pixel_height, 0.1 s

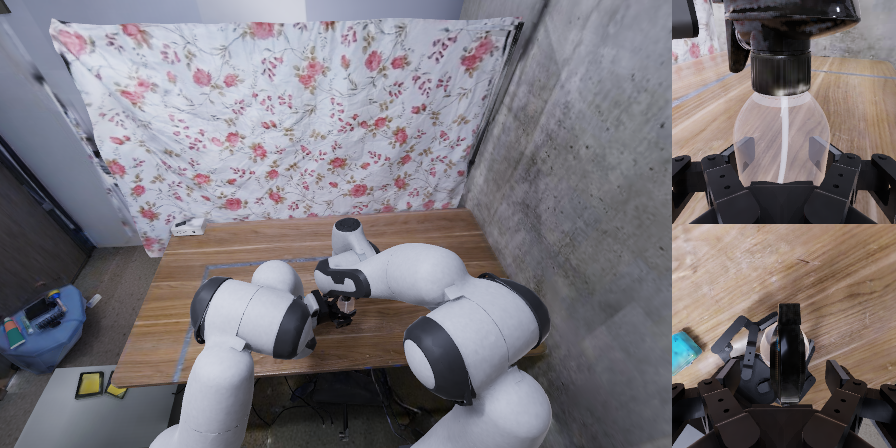R 21 913 573, -1 100 -1, 92 0 -39, 75. L 38 1014 580, 87 29 40, 42 0 -91, 51. Camera 1076, -1 71 70, 100 1 0

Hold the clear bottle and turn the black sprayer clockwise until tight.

R346292163500500500501 L350305061500500500460
